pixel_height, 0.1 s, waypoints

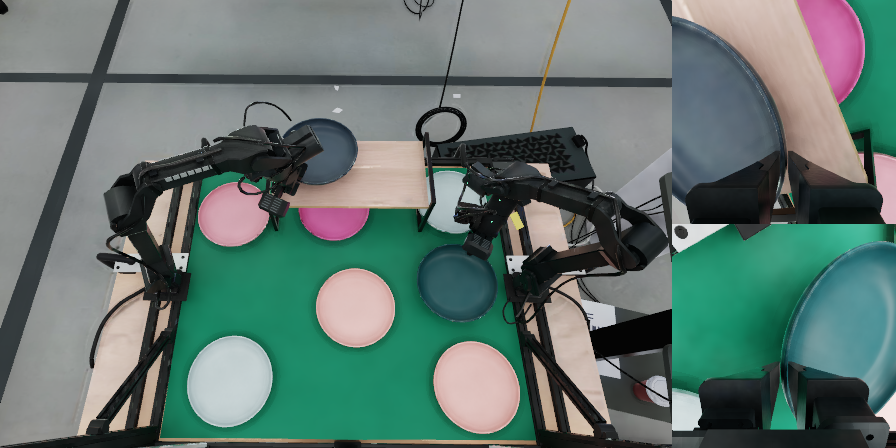R 347 942 348, -22 89 -39, -48 -45 -76, 6. L -90 806 475, 19 92 34, -41 39 -82, 5. Camera 1013, 0 91 41, 100 0 0

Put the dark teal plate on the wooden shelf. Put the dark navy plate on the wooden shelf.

R472251070500500500494 L297180181500493500495
